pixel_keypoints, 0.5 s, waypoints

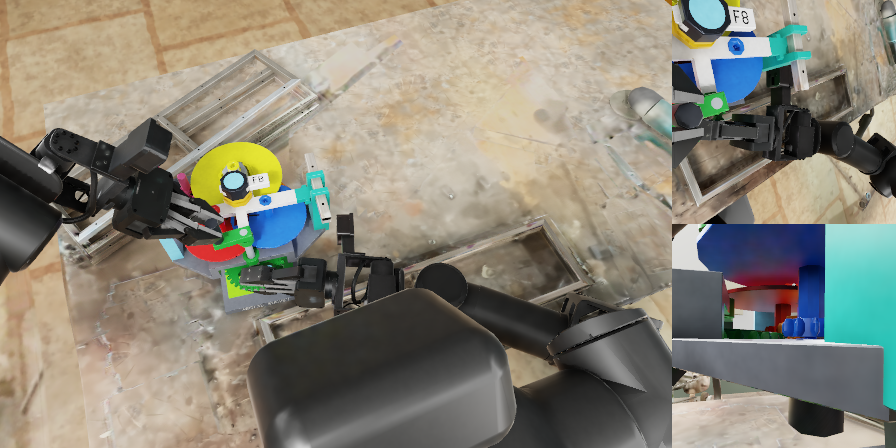R -137 90 797, -100 -6 4, 0 51 86, 14. L -178 6 693, 70 36 61, 1 86 -52, 19. Camera 877, 0 -52 -86

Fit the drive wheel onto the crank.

R489587492414575498416583483 L292455501373515508375497493
